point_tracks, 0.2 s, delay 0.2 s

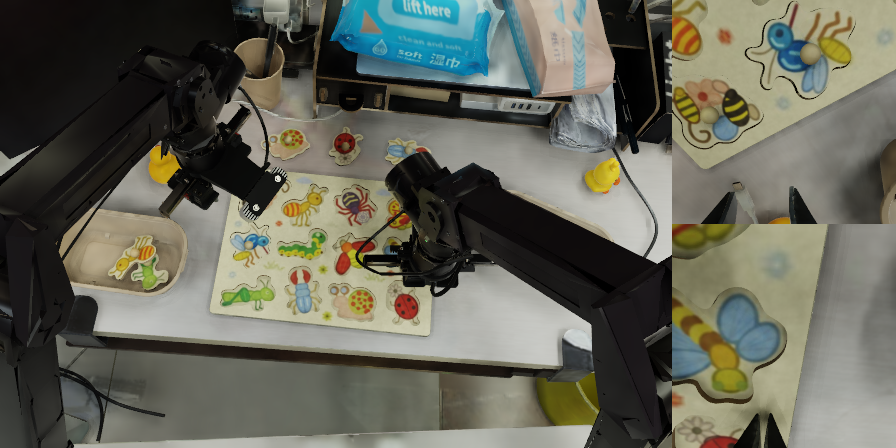R 120 77 877, -2 40 91, 100 0 2, 0. L -157 -51 864, 4 37 93, -56 78 -28, 28. Camera 850, 2 -40 -91
0: (438.3, 247.6, 0.767)
1: (416.7, 280.3, 0.876)
2: (431.4, 280.3, 0.877)
10: (197.5, 142.4, 0.753)
11: (207.6, 199.4, 0.857)
12: (229.7, 172.2, 0.871)

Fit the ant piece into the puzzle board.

0: (438.5, 247.8, 0.767)
1: (416.7, 280.3, 0.876)
2: (431.4, 280.3, 0.877)
10: (135.6, 155.4, 0.736)
11: (160.3, 214.8, 0.839)
12: (188.0, 189.8, 0.849)
